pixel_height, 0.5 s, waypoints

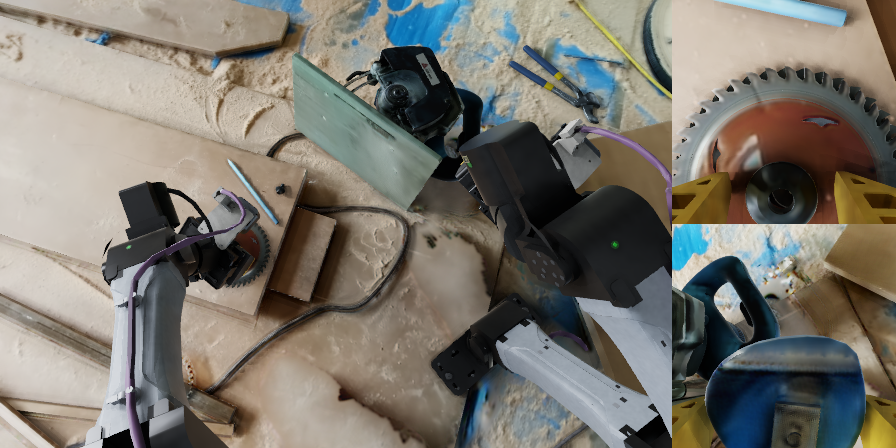R 214 529 203, 19 80 57, 73 28 -63, 68. L -184 706 161, 25 92 32, 78 0 -62, 47. Camera 770, -1 96 27, 100 1 0

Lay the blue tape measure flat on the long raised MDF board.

R454163280502473492494 L226245096499500500501
